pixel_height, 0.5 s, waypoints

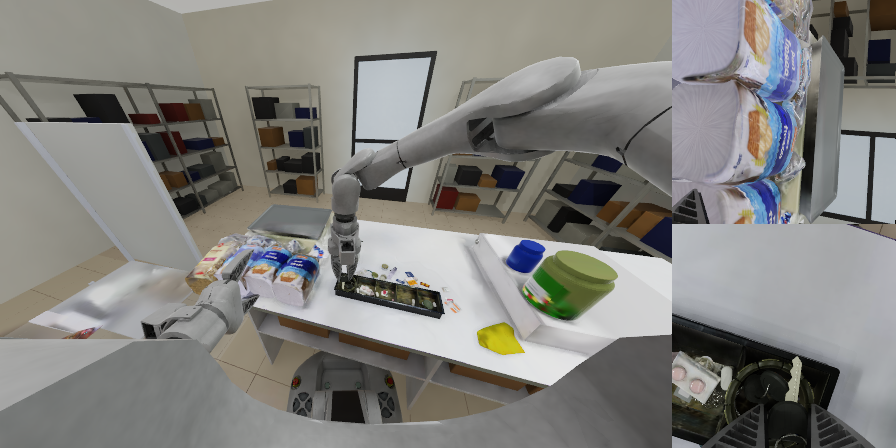R 22 508 450, 0 100 0, -100 0 -5, 25. L -227 381 347, 1 36 93, -1 -93 36, 119. Base. Camera 568, -1 54 84, 100 1 0

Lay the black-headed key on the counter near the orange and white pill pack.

R344273079500500500496 L252275187500500500501 B500500500
